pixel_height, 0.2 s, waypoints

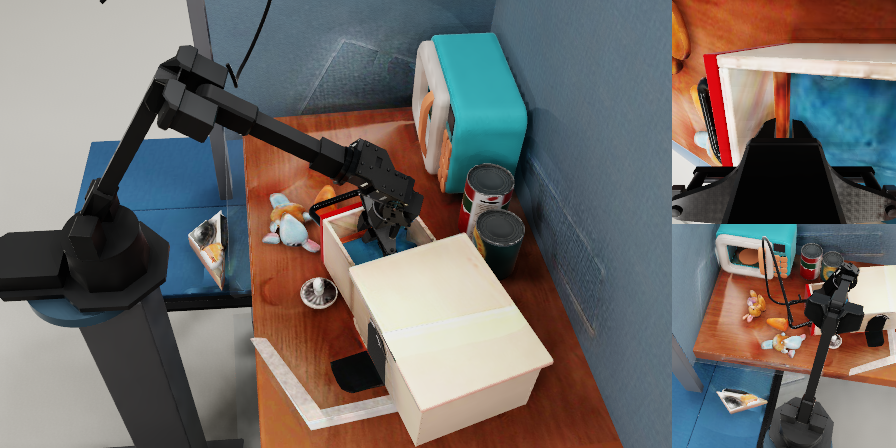R 49 742 664, -17 90 41, 36 44 -82, 9. Camera 810, 0 74 67, 100 0 0

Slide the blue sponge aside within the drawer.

R368233061501501501500
